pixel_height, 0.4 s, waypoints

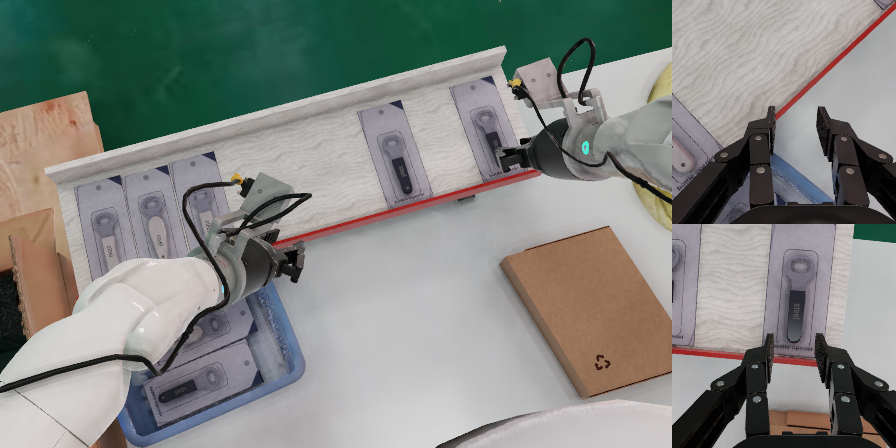R 249 1031 407, -16 92 35, 93 2 36, 34. L -69 1051 278, 27 88 40, 89 -7 -45, 34. Camera 1201, 0 96 28, 100 0 0

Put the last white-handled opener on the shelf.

R514150170500500500501 L188309146509547511501
